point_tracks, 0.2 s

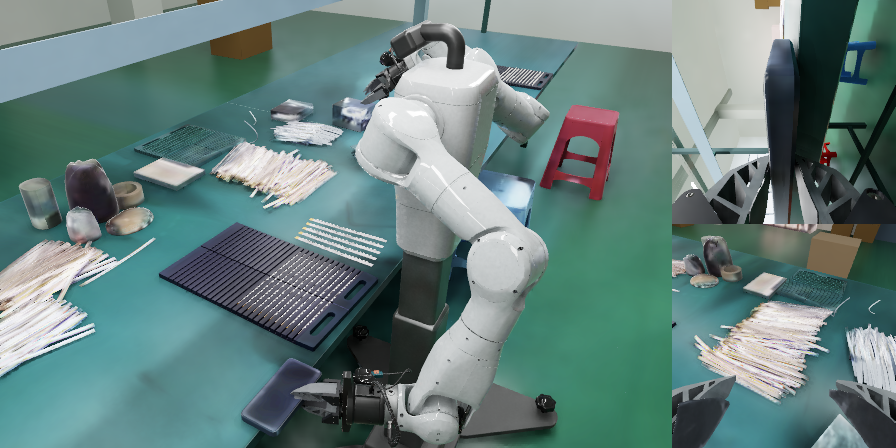R 94 -391 1618, -81 42 40, 11 -57 82, 79. L -71 325 973, -100 -5 8, 0 85 53, 15. Camera 803, 0 -85 -53
0: (400.2, 76.3, 1.570)
1: (365.6, 103.3, 1.578)
2: (367.6, 91.3, 1.659)
10: (362.3, 404.4, 0.963)
11: (297.9, 405.5, 0.983)
12: (297.2, 393.0, 0.964)

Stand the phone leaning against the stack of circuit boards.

10: (361.9, 403.7, 0.963)
11: (297.3, 402.6, 0.977)
12: (296.8, 395.4, 0.967)
